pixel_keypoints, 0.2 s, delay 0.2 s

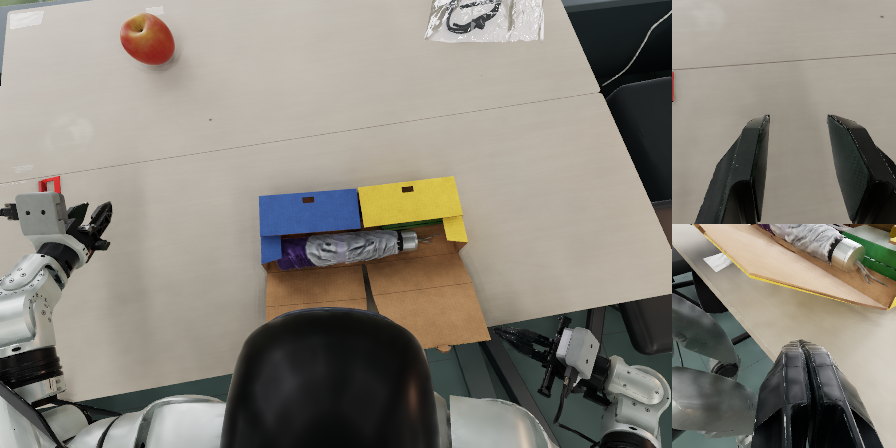R 248 161 598, -85 -31 43, 46 -84 29, 0. L -372 -25 625, 1 -65 76, 100 -4 -5, 33. Camera 671, 0 -31 -95

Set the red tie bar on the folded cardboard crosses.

R756719499664670498668652497 L197576509243485507212495501
